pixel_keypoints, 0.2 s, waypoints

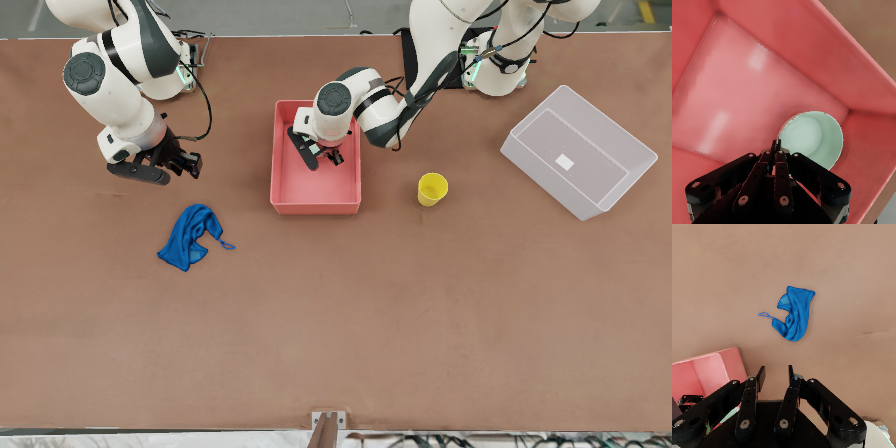R -357 -125 964, 10 33 94, -97 -19 17, 42. L -27 -207 1160, -7 13 99, -51 -86 7, 4. Camera 1081, -2 -32 -95

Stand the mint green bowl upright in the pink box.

R327386500363426501342421499 L493374509485385509495408506
